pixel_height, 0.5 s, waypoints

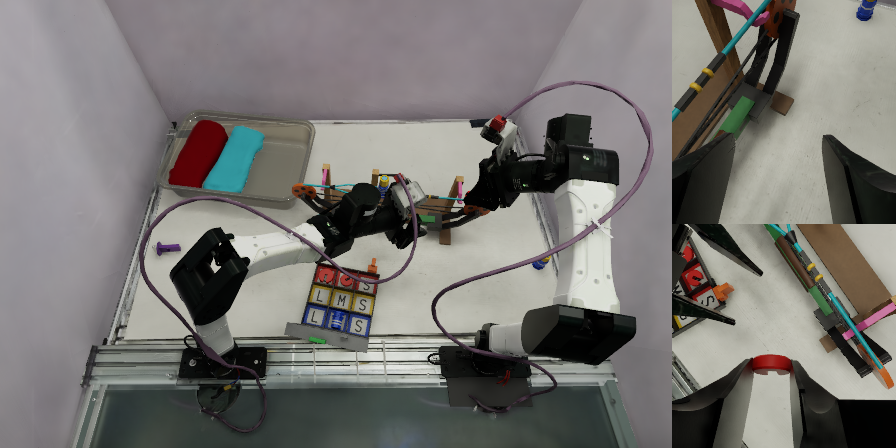R 268 648 448, -65 62 44, 66 17 73, 25. L 170 753 451, 90 25 35, 36 0 -93, 59. Camera 944, -2 86 51, 100 2 0

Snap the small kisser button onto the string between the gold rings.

R447175276530445508475 L416219191500500500501
